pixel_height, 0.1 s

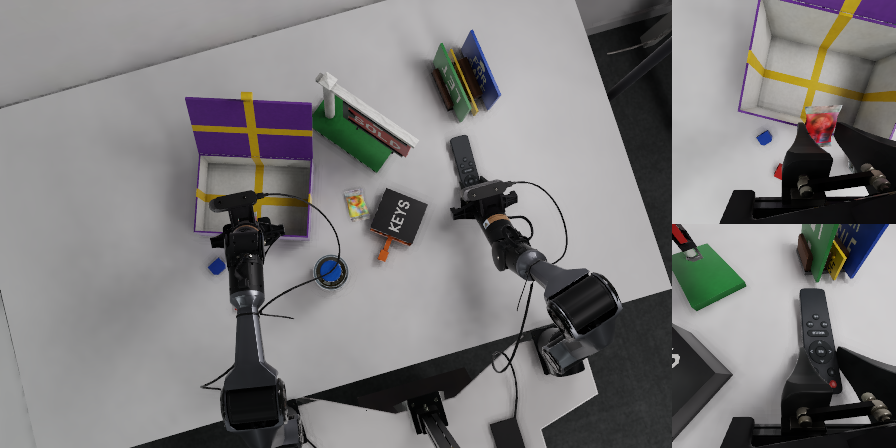R 286 1453 235, -20 68 71, 96 0 27, 39. L -183 1351 128, -10 97 24, 98 5 19, 40. Camera 1470, -1 99 10, 100 1 0

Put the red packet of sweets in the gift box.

R473185017500500500485 L242213124502506505480
